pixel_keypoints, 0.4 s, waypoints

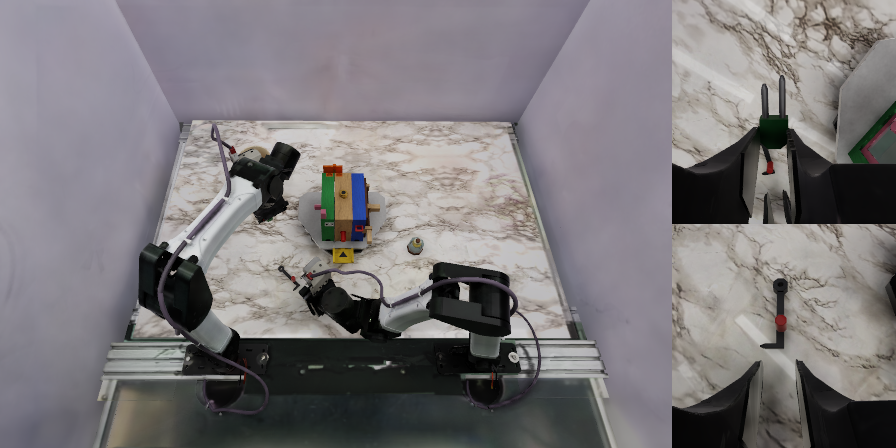R -77 164 952, -69 -38 61, 67 -64 37, 27. L -172 -26 926, -29 6 95, 83 -48 28, 21. Camera 951, 1 -50 -87

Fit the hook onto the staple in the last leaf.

R499628511462600512473585509 L438477500435481497428487503
